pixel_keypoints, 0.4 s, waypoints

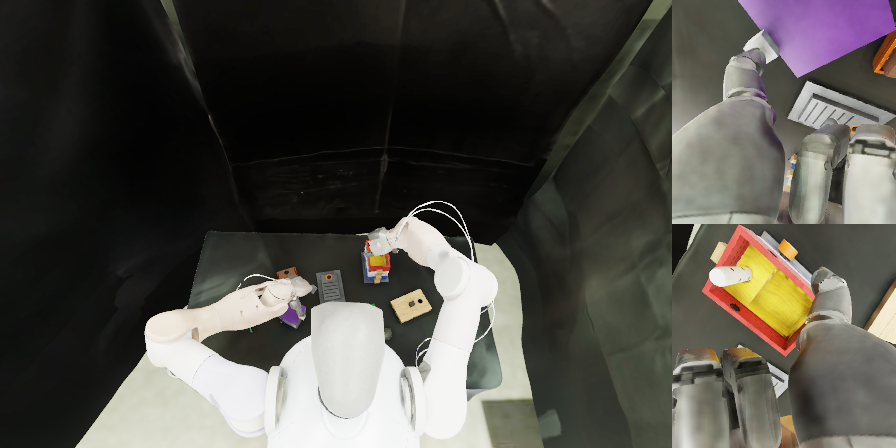R 174 91 1355, 14 5 99, 99 -5 -13, 93, tips -62 -44 199, -61 -157 198, -22 -78 97, -3 -80 91, 16 -85 80. L -121 295 1320, 0 62 78, 35 -73 58, 86, tips -58 50 198, -57 151 197, -25 78 97, -3 80 93, 15 86 83. Camera 1352, -1 -56 -83

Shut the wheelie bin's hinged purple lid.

R545536500529536500561534500t500500500i500501500 L465596504475598506462638501t500501500i500499500r500500500
